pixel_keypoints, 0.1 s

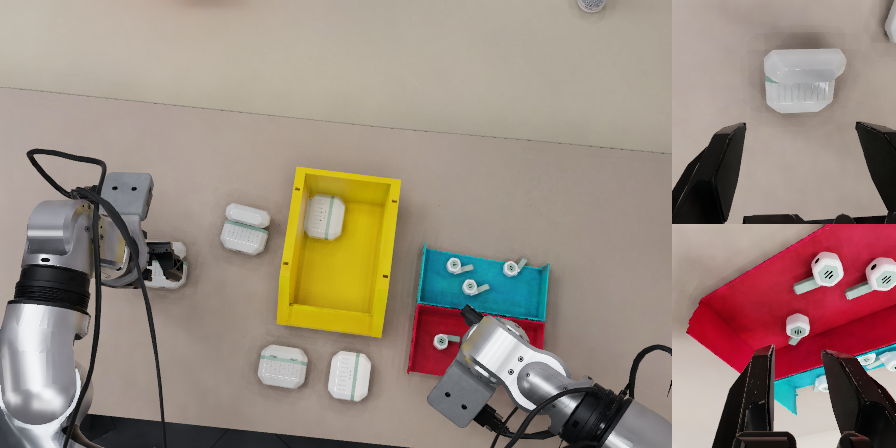R 174 134 956, 18 6 98, -78 -59 18, 26. L -213 48 968, 9 17 98, 100 3 -9, 65. Camera 1005, 0 -29 -96

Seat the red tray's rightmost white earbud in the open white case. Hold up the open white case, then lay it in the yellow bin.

R655693500671696500641661499 L275542500351566500273562500
